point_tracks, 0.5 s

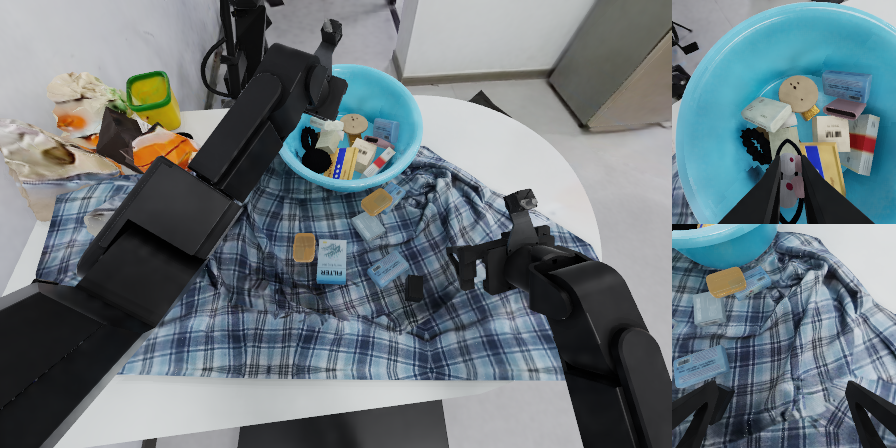R 236 35 491, -19 -24 95, 96 -23 13, 99. L -17 -227 570, 25 -12 96, 90 40 -18, 15. Base. Camera 569, 0 -50 -87
0: (541.0, 274.5, 0.377)
1: (446.4, 254.4, 0.483)
2: (511.5, 237.0, 0.499)
10: (305.3, 84.6, 0.454)
11: (335.4, 108.2, 0.566)
12: (318.8, 102.2, 0.573)
base: (0.000, 0.000, 0.000)

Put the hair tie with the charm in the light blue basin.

0: (540.9, 274.4, 0.377)
1: (446.3, 254.3, 0.483)
2: (511.4, 236.9, 0.499)
10: (325.9, 72.4, 0.495)
11: (351.7, 100.7, 0.606)
12: (338.3, 95.0, 0.614)
